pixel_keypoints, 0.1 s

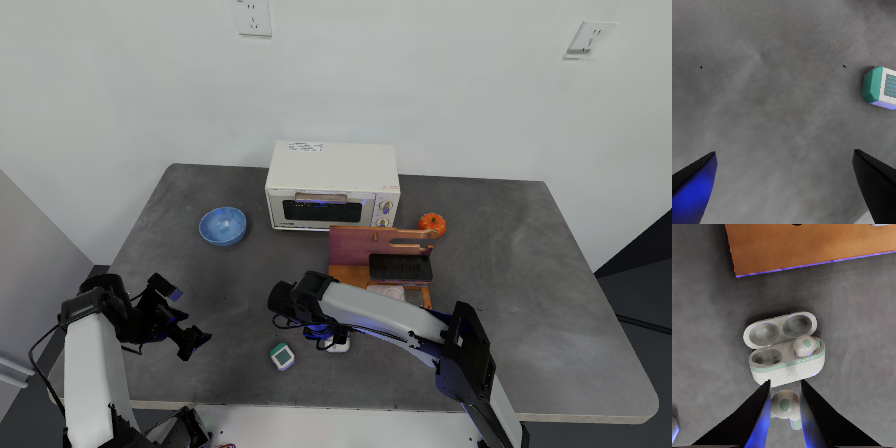R -9 251 750, 17 50 85, 97 5 -23, 15. L -294 215 689, 38 28 88, 80 38 -46, 77. Camera 812, 3 -64 -77

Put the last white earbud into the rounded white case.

R485642503491662502503664504 L309653500376673498346634502
